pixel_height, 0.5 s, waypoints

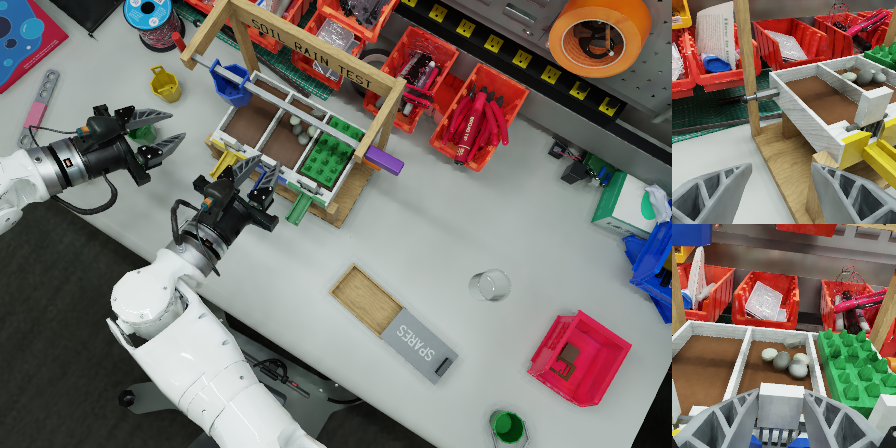R -113 765 233, 49 32 81, 87 -9 -48, 26. L -277 778 305, 76 43 49, 54 0 -84, 37. Camera 921, 0 98 18, 100 0 0

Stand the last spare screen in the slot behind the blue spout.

R267168149499500500486 L173129143500500500501
